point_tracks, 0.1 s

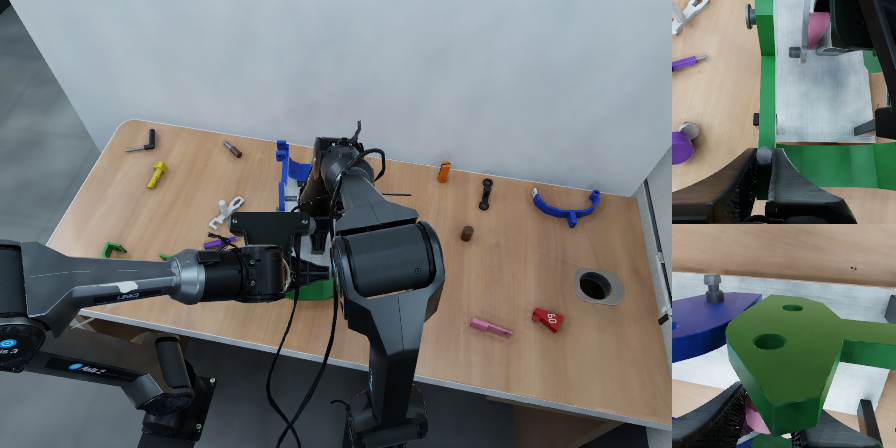R -42 -4 892, -20 38 90, 2 92 -38, 29. L -92 77 815, -1 9 100, 100 0 1, 11. Camera 807, 1 -57 -82
0: (323.8, 191.5, 0.784)
1: (311.8, 208.8, 0.902)
2: (311.7, 234.5, 0.883)
10: (269.0, 272.3, 0.695)
11: (287.7, 272.1, 0.815)
12: (268.4, 272.2, 0.815)

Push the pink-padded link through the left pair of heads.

0: (321.6, 191.1, 0.784)
1: (310.6, 215.9, 0.896)
2: (310.5, 226.5, 0.889)
10: (268.9, 272.3, 0.695)
11: (284.3, 272.1, 0.815)
12: (271.8, 272.2, 0.815)
